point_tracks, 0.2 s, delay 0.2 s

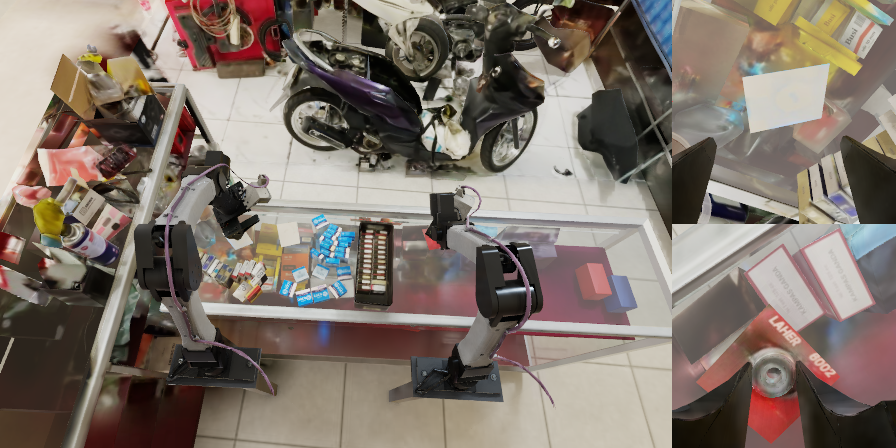R 325 29 1104, 36 -10 93, 82 50 -26, 30. L -297 0 1040, 21 35 91, 45 79 -41, 87. Camera 1003, 1 -47 -88
0: (437.2, 238.9, 0.992)
1: (433.7, 229.3, 1.110)
2: (448.2, 237.5, 1.097)
10: (212.5, 207.8, 0.930)
11: (240.6, 238.8, 1.017)
12: (228.4, 209.7, 1.062)

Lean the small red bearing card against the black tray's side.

0: (439.5, 235.3, 0.971)
1: (439.8, 228.2, 1.085)
2: (445.7, 231.6, 1.080)
10: (212.5, 207.8, 0.930)
11: (240.6, 238.8, 1.017)
12: (228.4, 209.8, 1.062)
